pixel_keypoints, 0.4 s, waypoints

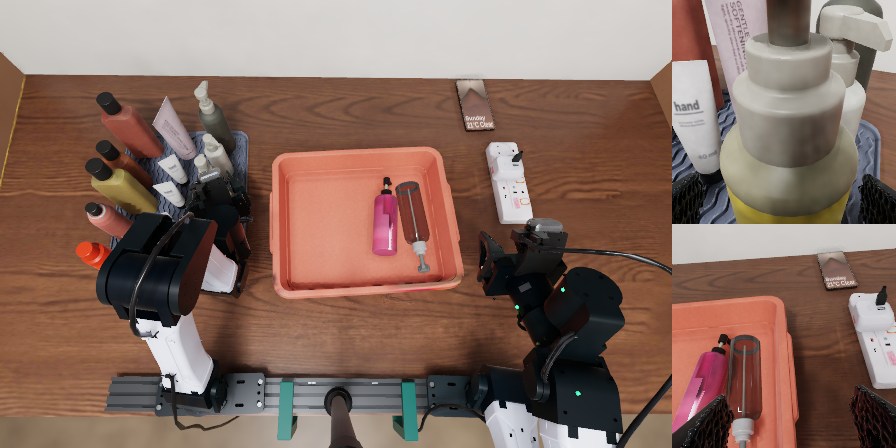R 267 23 594, -8 -70 71, 100 -3 9, 58. L -266 -88 796, -39 -78 49, 92 -36 17, 73. Camera 802, 2 -36 -93

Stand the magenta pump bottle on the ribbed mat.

R698614500639522500687520501 L397542443407459449359484449
